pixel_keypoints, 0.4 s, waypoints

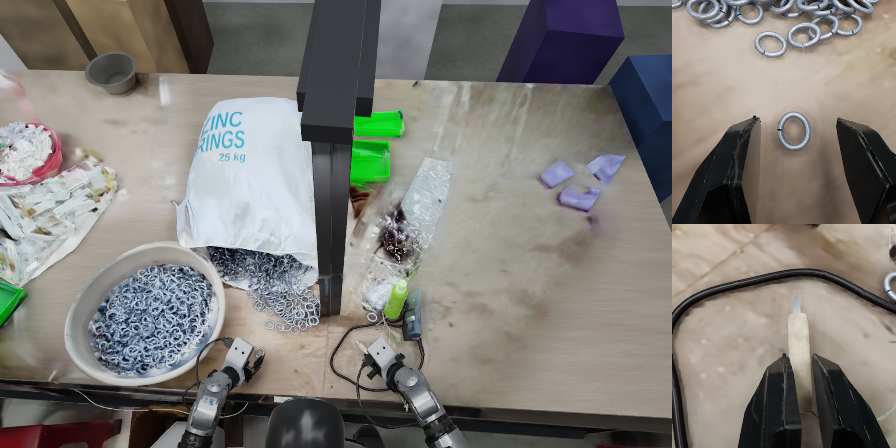R 86 334 1114, -52 -16 84, 73 -59 34, 11. L -206 328 1103, 38 -25 89, 87 42 -25, 41. Camera 1168, 1 -48 -88

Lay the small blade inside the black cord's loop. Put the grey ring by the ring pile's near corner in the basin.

R563728516532700518537692514 L391732500431702499409682501
